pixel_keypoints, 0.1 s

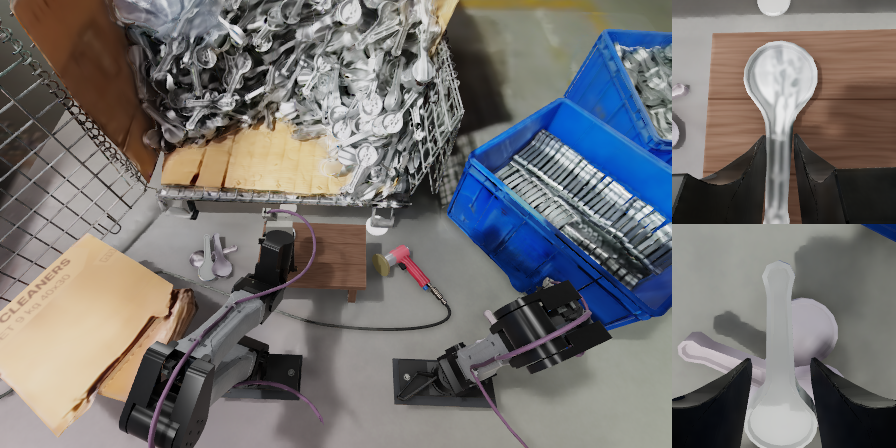R 464 275 947, 28 -1 96, 83 50 -24, 43. L -138 68 924, -3 -45 89, 100 2 5, 20. Camera 1006, 0 -51 -86

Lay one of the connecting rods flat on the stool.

R685677499672653494679659505 L442580500457539500437539500
